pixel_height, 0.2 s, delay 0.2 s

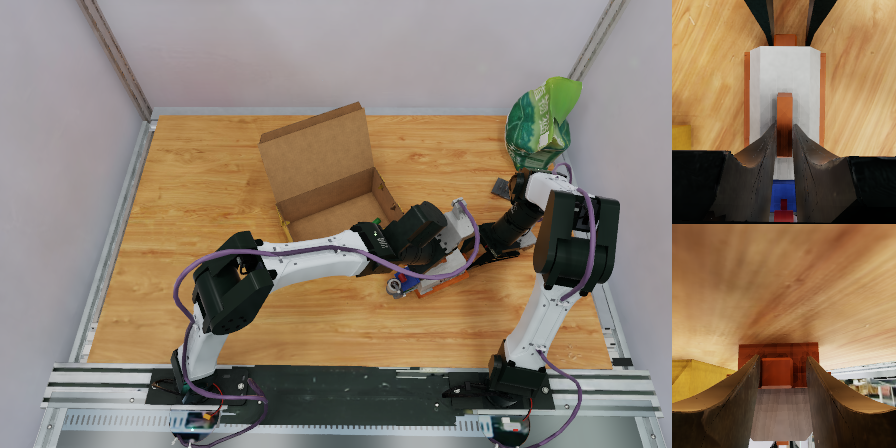R 289 931 440, -39 90 -19, 38 -3 -92, 38. L 197 854 403, 69 66 31, 41 0 -91, 12. Camera 956, -1 87 50, 100 1 0

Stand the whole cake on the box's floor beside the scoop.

R466258024503498499499 L437261096499499501488
